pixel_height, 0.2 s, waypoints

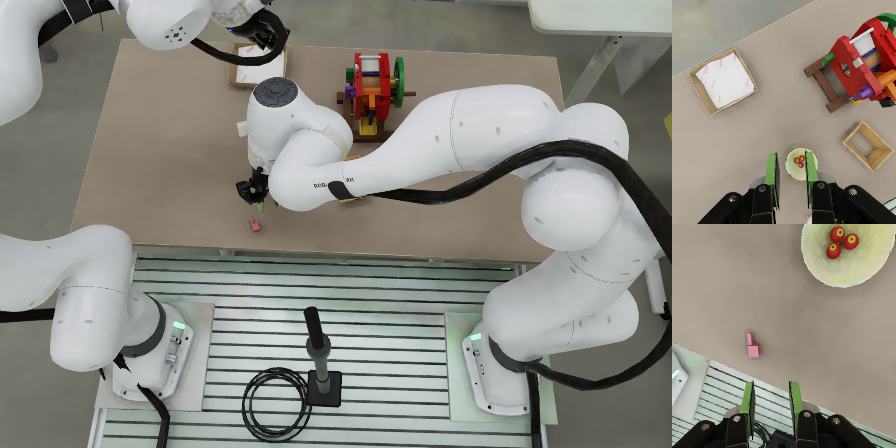R -134 974 455, -14 99 -10, 92 17 35, 33. L -119 745 679, 21 92 33, 90 -5 -44, 28. Camera 1076, 1 92 38, 100 -1 0

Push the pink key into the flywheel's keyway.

R259212082506498491500 L269045332500500500499
